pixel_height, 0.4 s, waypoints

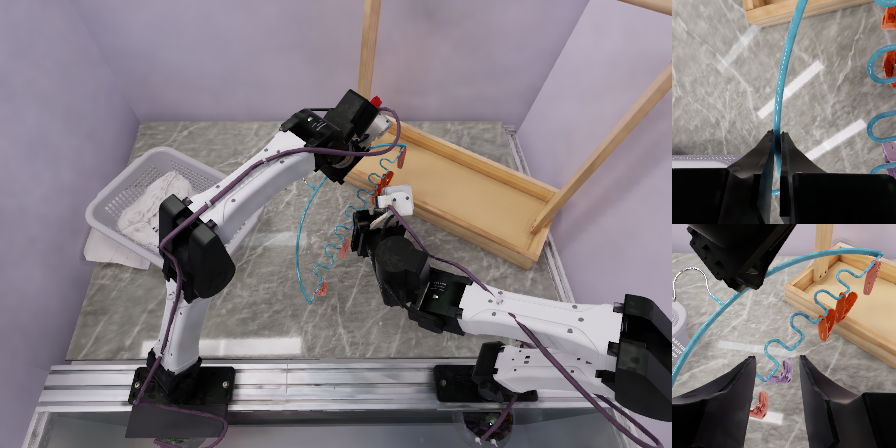R 68 612 392, -20 11 97, 98 7 20, 35. L 5 644 528, 15 79 59, 72 32 -61, 6. Camera 850, 1 86 52, 100 -2 0

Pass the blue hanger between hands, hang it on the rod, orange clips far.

R333222233507504509501 L324147243513478498494
